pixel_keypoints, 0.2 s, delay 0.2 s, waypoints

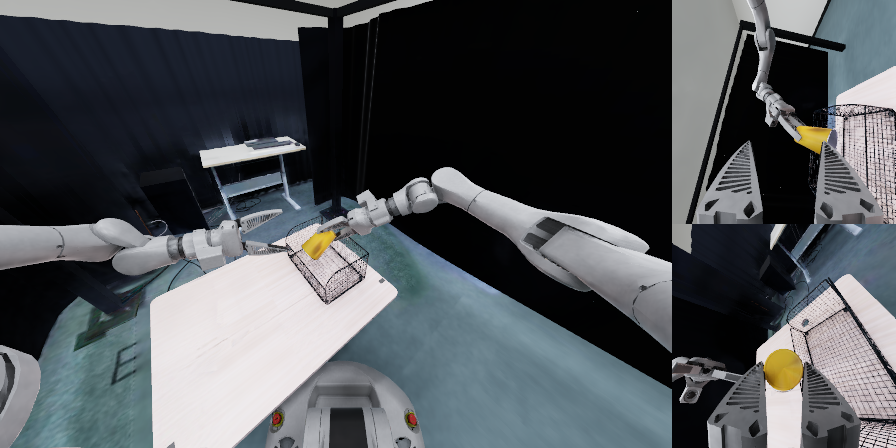R -33 39 684, -82 37 44, 57 42 71, 69. L -167 22 573, 92 -16 35, -2 89 46, 119. Base. Camera 694, 0 -79 -62

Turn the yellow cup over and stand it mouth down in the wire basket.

R514495506485516545497518513 L403522500448541504443478496 B500500500
